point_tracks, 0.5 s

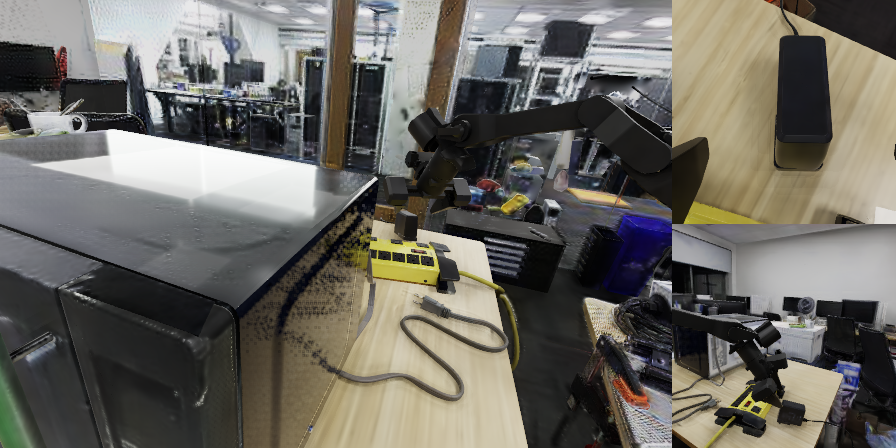R 184 -33 779, -17 52 84, 98 1 19, 85. Camera 358, 9 -91 -39
0: (437.0, 177.0, 0.678)
1: (393.7, 209.4, 0.769)
2: (436.2, 210.0, 0.789)

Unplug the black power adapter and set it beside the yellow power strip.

0: (443.2, 164.7, 0.655)
1: (397.8, 199.8, 0.746)
2: (441.8, 200.7, 0.766)
